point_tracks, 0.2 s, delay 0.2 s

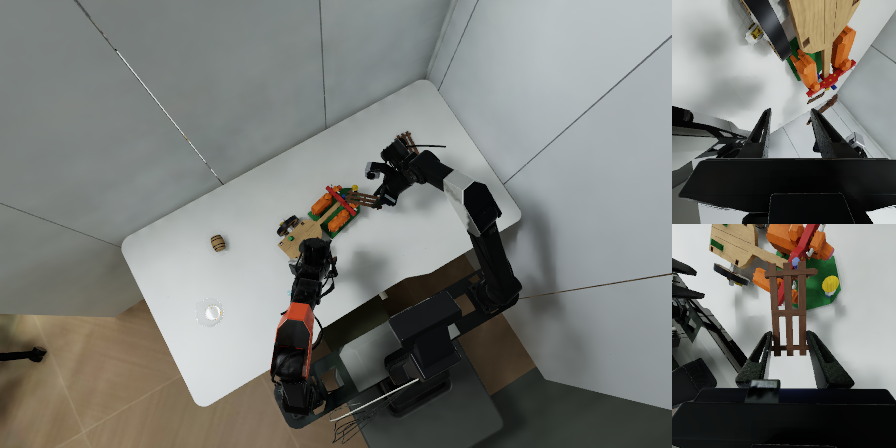R 118 -73 1381, -54 40 74, 23 -78 58, 42. L -10 77 1342, 29 -36 89, -29 -92 -27, 49. Camera 1462, 0 -22 -98
0: (400.9, 180.9, 1.292)
1: (373.3, 207.4, 1.363)
2: (377.1, 192.0, 1.399)
10: (319.1, 268.5, 1.235)
11: (329.0, 239.5, 1.332)
12: (335.8, 260.9, 1.351)

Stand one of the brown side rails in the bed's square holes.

0: (397.0, 195.7, 1.293)
1: (372.0, 223.0, 1.360)
2: (372.1, 218.3, 1.374)
10: (327.9, 279.5, 1.236)
11: (341.1, 248.3, 1.323)
12: (343.8, 265.1, 1.347)
